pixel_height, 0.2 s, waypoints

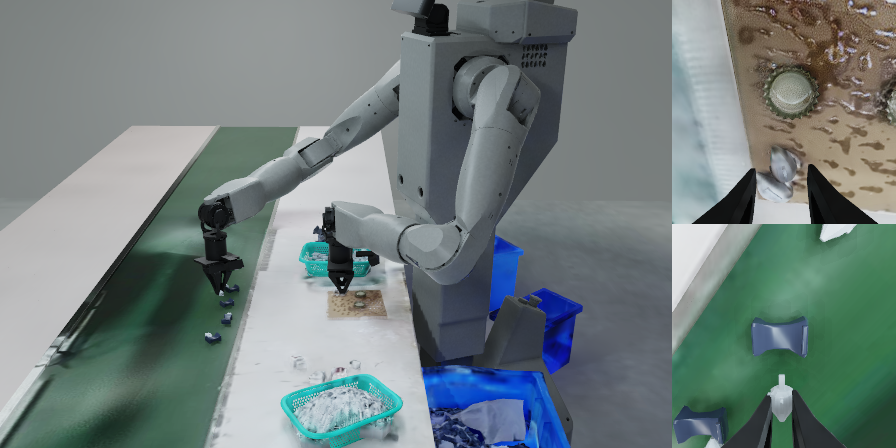R -313 853 1822, 4 99 -10, -79 -3 -62, 12. L 17 857 1852, 6 99 16, -3 16 -99, 32. Camera 886, 0 34 94, 100 0 0

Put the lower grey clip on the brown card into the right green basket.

R220294021500499500495 L343290018499500500499
